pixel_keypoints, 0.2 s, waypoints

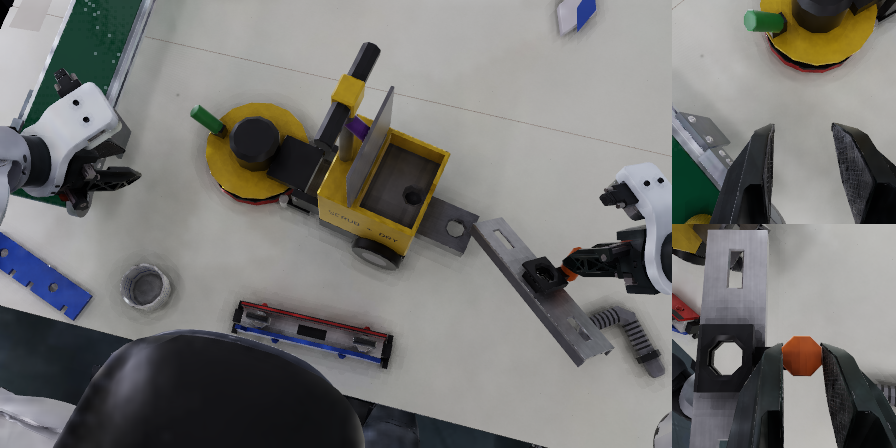R 253 38 654, -47 7 88, 86 -17 48, 19. L -226 -67 679, 48 -7 88, 56 79 -24, 32. Camera 761, 0 -28 -96

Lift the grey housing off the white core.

R849558518751514536772518519 L193406500303433501282384499
